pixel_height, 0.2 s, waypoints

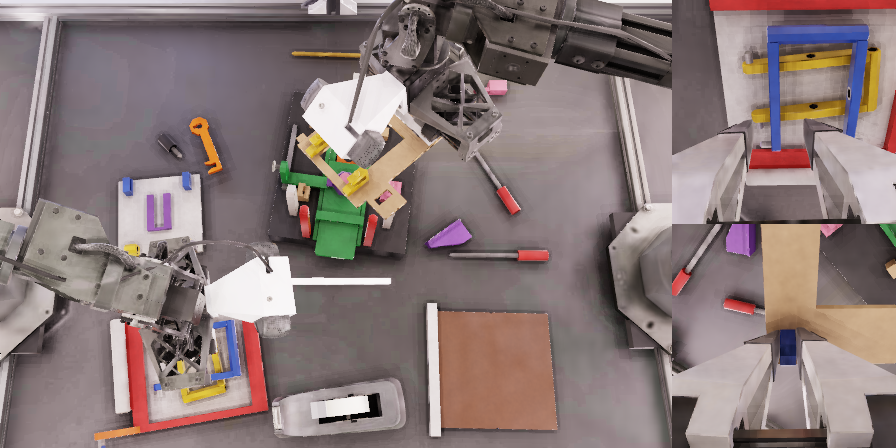R 106 575 288, 16 98 -8, -63 17 76, 8. L -152 692 97, -3 100 1, 16 2 -99, 27. Camera 798, 1 96 30, 100 -1 0

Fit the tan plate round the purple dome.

R418107217499480501492 L194320103501499501499
